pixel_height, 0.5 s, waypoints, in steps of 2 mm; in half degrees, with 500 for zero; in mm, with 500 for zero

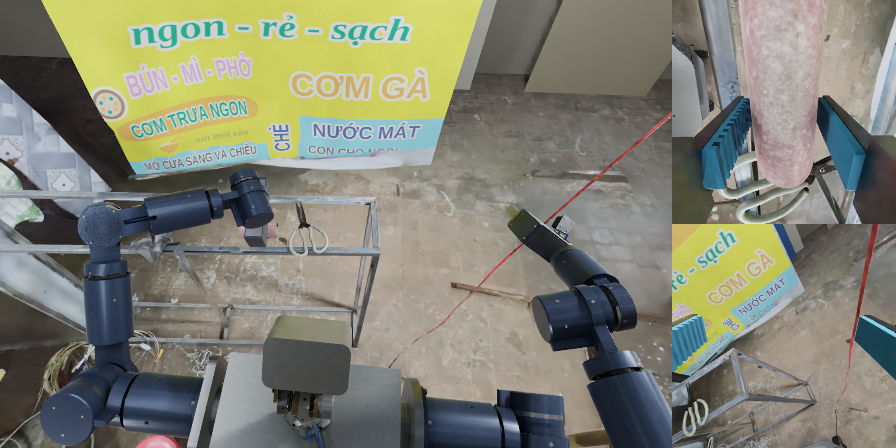R 407 704 433, 7 60 80, 82 42 -38, 92. L -181 984 582, 0 98 20, 0 -20 98, 40. Camera 2047, 2 85 52, 100 -2 0

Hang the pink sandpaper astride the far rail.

R529224671500500500500 L265191527516501499498
